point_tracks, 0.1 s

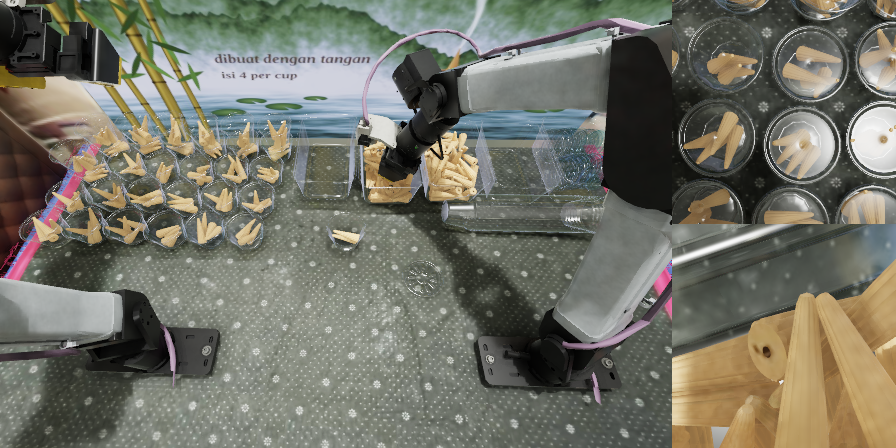R 104 -116 649, -34 31 89, 32 -85 42, 19. L -337 -186 400, 4 6 100, 100 -1 -4, 94. Camera 552, -2 -52 -85
0: (419.5, 135.2, 0.542)
1: (383.8, 175.3, 0.641)
2: (388.6, 160.7, 0.657)
10: (-45.4, 8.5, 0.280)
11: (115.9, 77.6, 0.398)
12: (29.3, 79.7, 0.402)

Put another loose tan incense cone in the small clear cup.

0: (420.4, 132.1, 0.537)
1: (383.1, 171.6, 0.636)
2: (388.1, 156.7, 0.652)
10: (-45.6, 8.3, 0.280)
11: (115.8, 77.5, 0.398)
12: (29.1, 79.5, 0.402)
